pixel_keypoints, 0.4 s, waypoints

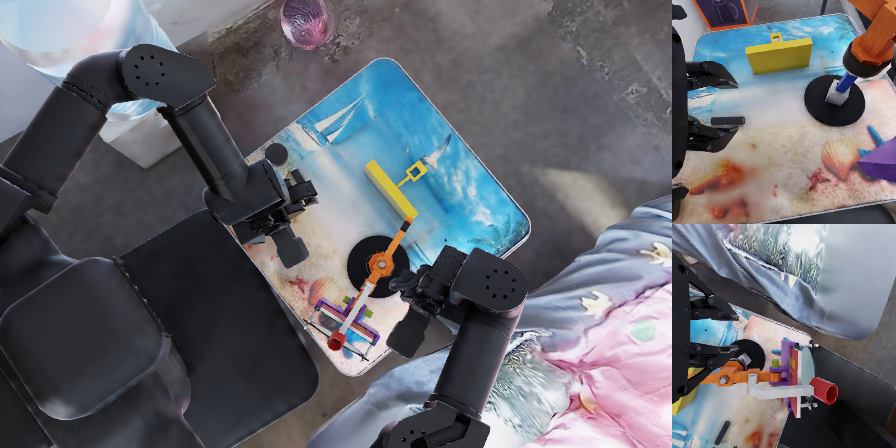R 152 145 1209, -9 27 96, -85 -52 6, 31. L -69 -43 1379, 40 -3 92, -80 48 37, 49. Camera 1497, 0 -12 -99

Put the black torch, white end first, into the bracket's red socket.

R595598500593627500568603500 L457440534453463531483437545
